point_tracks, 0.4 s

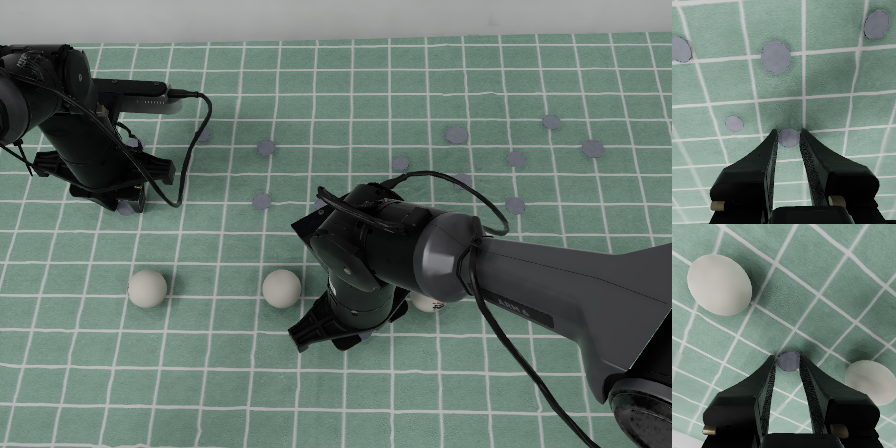R 25 101 707, 3 43 90, 86 -48 21, 28. L -239 -29 791, 4 44 90, 99 7 -8, 24. Camera 689, -4 -47 -88
0: (361.3, 281.4, 0.599)
1: (340.2, 335.9, 0.702)
2: (380.4, 312.0, 0.712)
10: (87.7, 141.6, 0.683)
11: (144.6, 200.1, 0.790)
12: (106.9, 197.7, 0.793)

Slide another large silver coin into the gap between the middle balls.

0: (362.4, 279.3, 0.599)
1: (338.3, 335.6, 0.702)
2: (383.9, 308.5, 0.713)
10: (90.2, 142.6, 0.684)
11: (143.6, 201.4, 0.790)
12: (110.8, 199.2, 0.793)
